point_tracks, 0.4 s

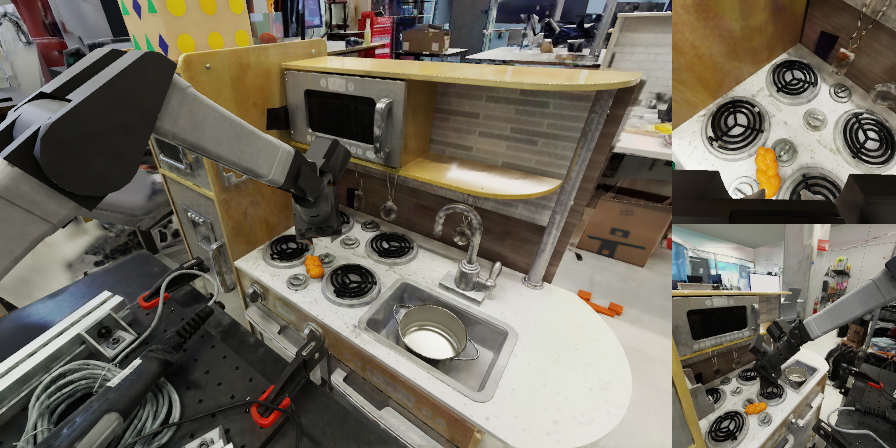R -31 35 687, 3 23 97, 99 -12 0, 39. Camera 575, -4 -84 -54
0: (316.4, 228.3, 0.570)
1: (307.6, 242.2, 0.687)
2: (335.2, 238.9, 0.687)

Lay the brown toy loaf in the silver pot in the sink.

0: (317.1, 237.1, 0.588)
1: (295.9, 256.0, 0.693)
2: (327.3, 248.5, 0.708)
